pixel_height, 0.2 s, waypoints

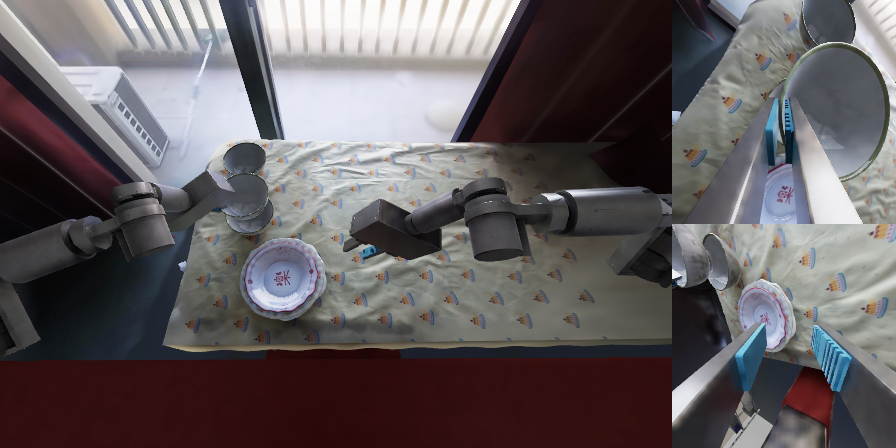R 52 580 243, -50 86 8, 85 51 -14, 40. L -282 613 371, 2 88 47, 81 -29 51, 5. Base. Head 0 62. Camera 767, 1 89 47, 100 -1 0

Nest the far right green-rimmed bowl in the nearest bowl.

R358249187500500500501 L218208153499500500495 B500500500 E500499
